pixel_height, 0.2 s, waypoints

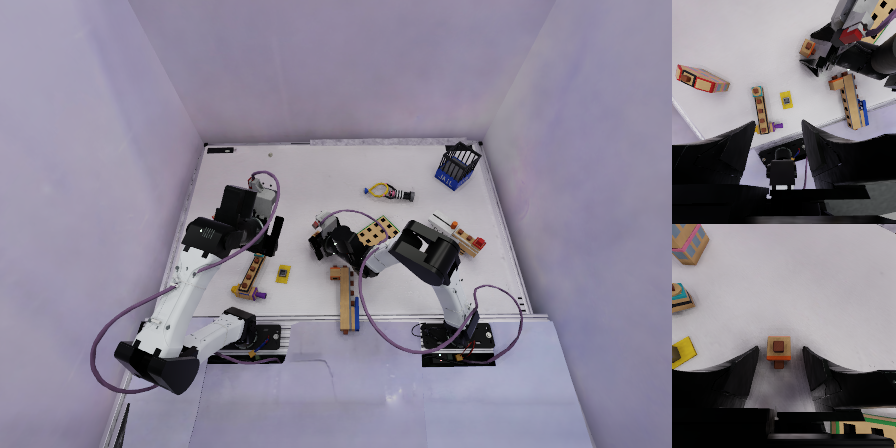R -76 935 499, -66 35 66, 71 0 71, 69. L -207 733 381, 19 83 53, 94 0 -34, 70. Camera 953, -2 86 51, 100 2 0

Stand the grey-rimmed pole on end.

R324240030496501495501 L264242220500500500501
